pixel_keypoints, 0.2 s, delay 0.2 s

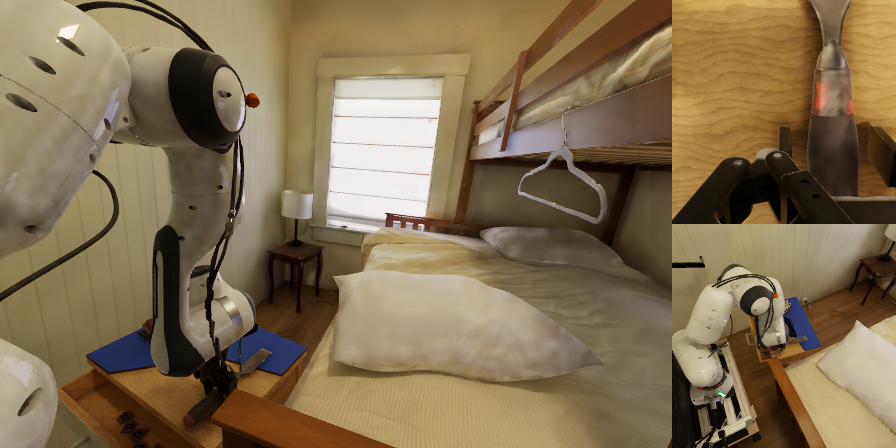R -294 421 670, -2 94 33, 89 17 -43, 54. Camera 538, 7 -97 -24

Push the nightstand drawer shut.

R367657462363709464384729460
